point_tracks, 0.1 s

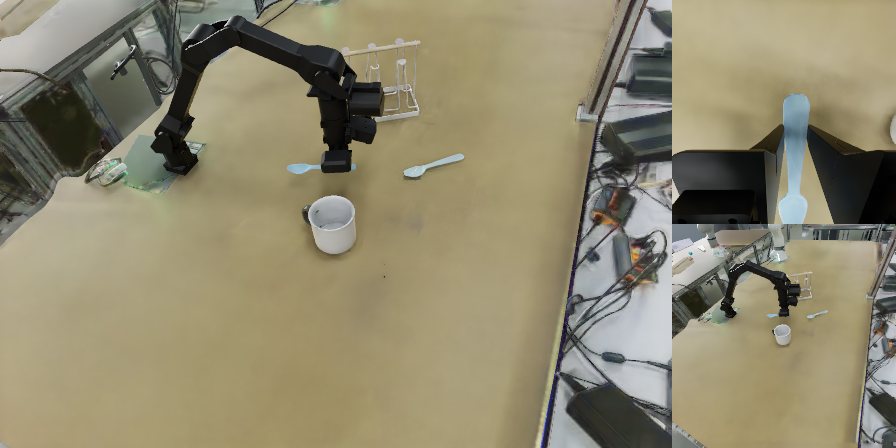R 12 -137 1054, 12 65 75, -5 76 -65, 17. Camera 766, -10 -65 -76
0: (334.9, 121.8, 0.964)
1: (341.4, 159.0, 1.066)
2: (340.7, 170.0, 1.042)

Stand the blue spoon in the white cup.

0: (326.0, 110.3, 0.908)
1: (342.0, 153.8, 0.998)
2: (340.6, 159.8, 0.985)
